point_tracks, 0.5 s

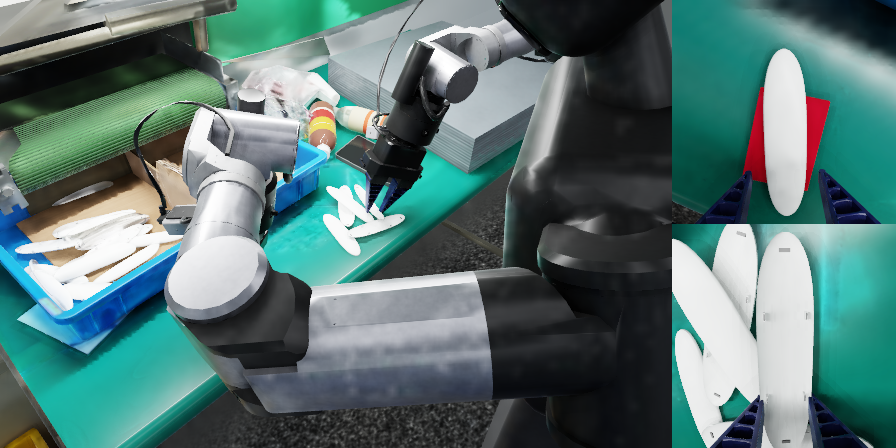R 75 -31 968, -37 76 54, 87 9 48, 29. L -153 104 776, -20 71 67, 28 -62 74, 44. Camera 625, 0 -76 -65
0: (402.0, 157.0, 0.903)
1: (364.0, 206.8, 0.956)
2: (385.1, 209.4, 0.980)
10: (244.1, 237.5, 0.695)
11: (246.4, 276.4, 0.799)
12: (228.9, 306.0, 0.752)

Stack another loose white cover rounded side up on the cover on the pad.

0: (401.9, 156.8, 0.903)
1: (366.3, 207.0, 0.959)
2: (382.8, 209.0, 0.977)
10: (240.4, 225.7, 0.680)
11: (242.7, 266.8, 0.784)
12: (224.9, 296.3, 0.737)
